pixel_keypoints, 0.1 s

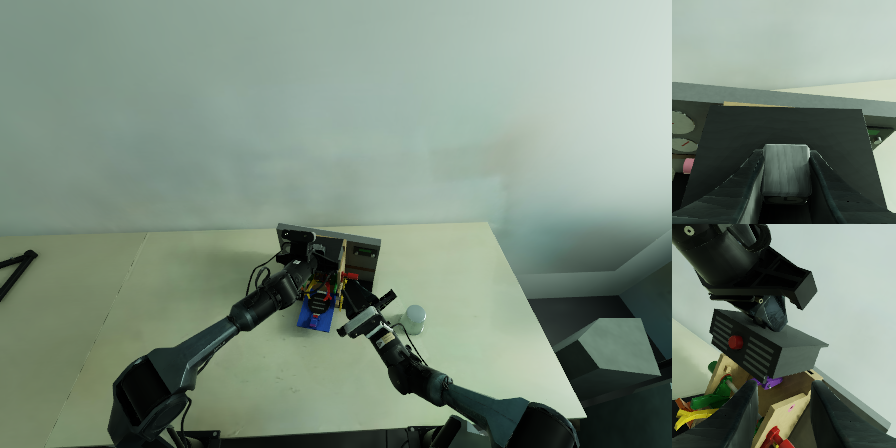R 39 165 738, -50 -68 54, 80 -60 -2, 32. L -52 73 799, 27 -27 92, 96 9 -25, 26. Camera 936, 1 -66 -75

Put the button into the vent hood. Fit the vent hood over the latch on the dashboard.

R544656525509605532530588542 L473561529488534531481532520
